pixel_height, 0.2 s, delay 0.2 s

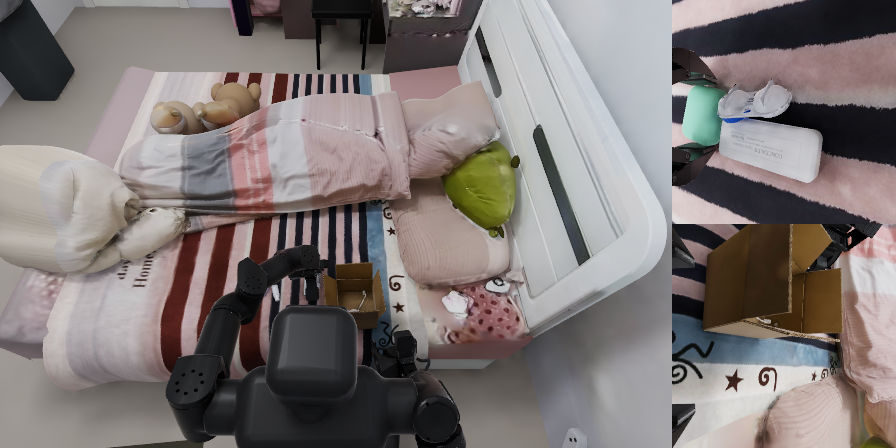R 182 1226 373, -15 55 82, 99 2 17, 105. L -83 1346 679, 2 94 35, -100 5 -7, 55. Camera 1360, 1 83 55, 100 -1 0

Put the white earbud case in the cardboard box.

L313266033500500500483
